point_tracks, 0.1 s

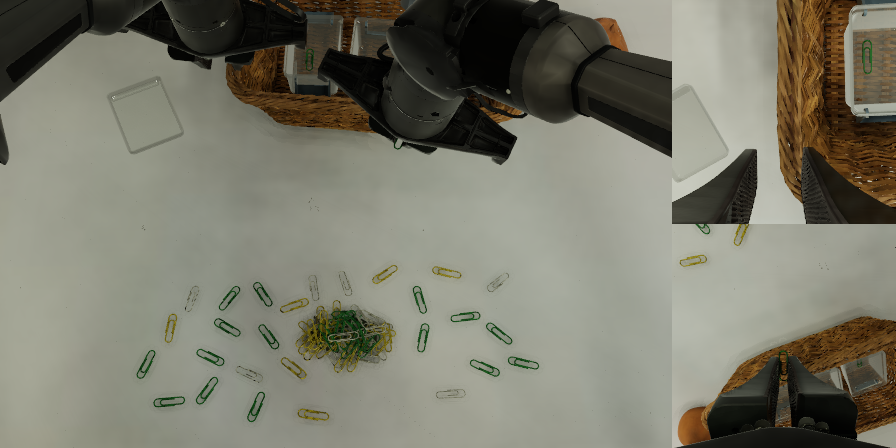R 61 -83 700, -5 18 98, -90 -44 3, 6. L -106 -159 745, 0 16 99, 99 11 -2, 23. Camera 724, -1 -43 -91
0: (427.1, 82.8, 0.582)
1: (417.9, 136.8, 0.699)
2: (391.0, 124.0, 0.700)
10: (201.9, -1.4, 0.627)
11: (245.6, 57.3, 0.745)
12: (200.8, 52.4, 0.746)

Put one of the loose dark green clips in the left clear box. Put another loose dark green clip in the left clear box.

0: (410.7, 46.3, 0.596)
1: (402.4, 94.9, 0.715)
2: (381.5, 87.9, 0.715)
10: (159.1, 24.0, 0.624)
11: (210.3, 82.9, 0.741)
12: (165.2, 76.1, 0.743)
